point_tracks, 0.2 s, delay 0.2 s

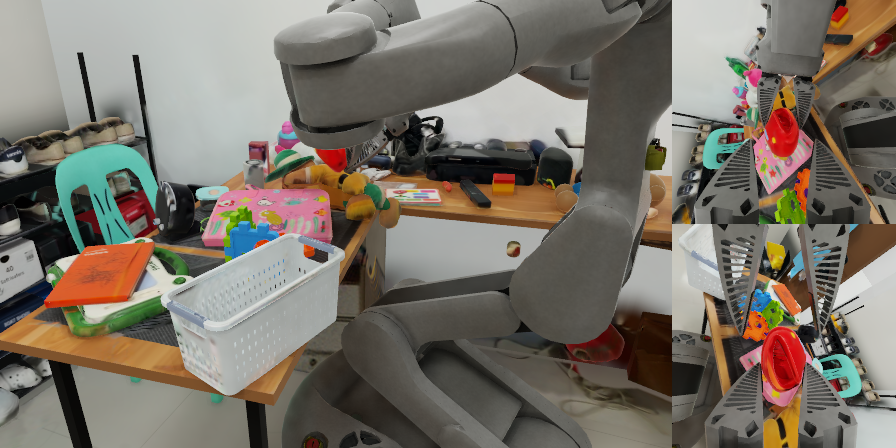R 5 -154 1095, -77 61 18, -58 -79 21, 75. L -5 -166 1018, -13 39 91, 64 74 -22, 104. Camera 489, -1 -92 -40
0: (382.0, 116.9, 1.073)
1: (351.2, 169.5, 1.085)
2: (326.0, 136.4, 1.105)
10: (342.1, 105.8, 0.909)
11: (353.4, 163.5, 1.005)
12: (314.1, 120.3, 1.032)

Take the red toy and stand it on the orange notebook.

0: (382.0, 116.8, 1.073)
1: (345.8, 162.4, 1.089)
2: (331.2, 143.3, 1.101)
10: (337.8, 119.4, 0.944)
11: (350.5, 173.0, 1.041)
12: (312.4, 131.0, 1.068)
